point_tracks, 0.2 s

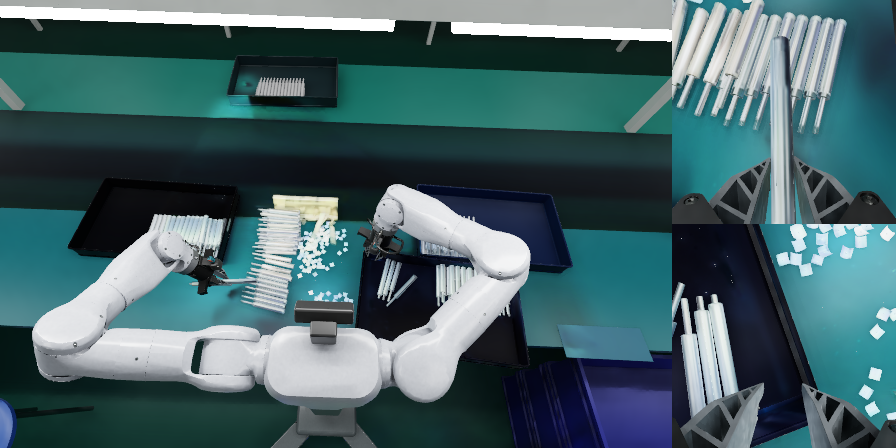R 119 106 1120, -18 64 75, -88 -45 17, 24. L -357 184 1096, 42 45 78, 5 85 -52, 15. Camera 1130, 2 -52 -85
0: (382.9, 233.6, 1.030)
1: (378.4, 259.4, 1.116)
2: (366.4, 253.1, 1.123)
10: (196.8, 268.1, 1.001)
11: (223.9, 286.5, 1.086)
12: (225.3, 276.2, 1.105)

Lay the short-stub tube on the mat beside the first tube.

0: (391.0, 232.2, 1.046)
1: (390.1, 257.8, 1.131)
2: (377.1, 253.9, 1.138)
10: (176.2, 271.6, 1.007)
11: (205.4, 287.8, 1.094)
12: (206.5, 281.9, 1.104)
